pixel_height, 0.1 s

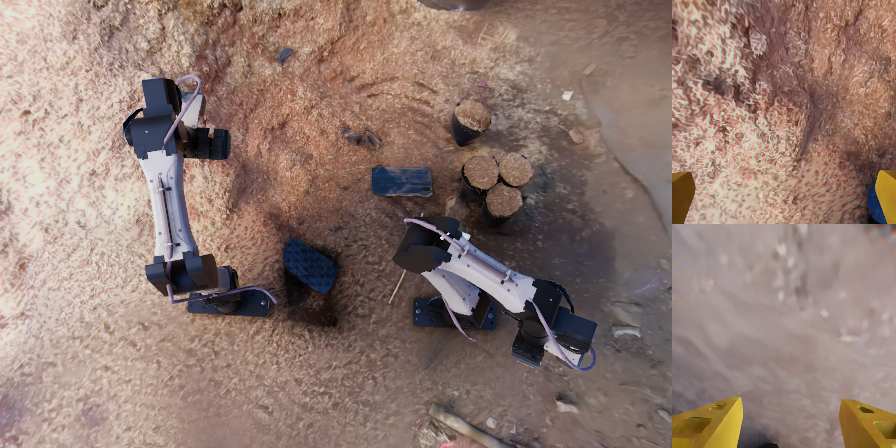R 444 1130 156, 27 95 -18, -50 -2 -87, 49. L -296 919 553, 4 89 46, 100 -1 -7, 94. Camera 1227, 0 93 37, 100 0 0

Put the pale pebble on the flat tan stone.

R527364102496556492499 L198143308500500500500
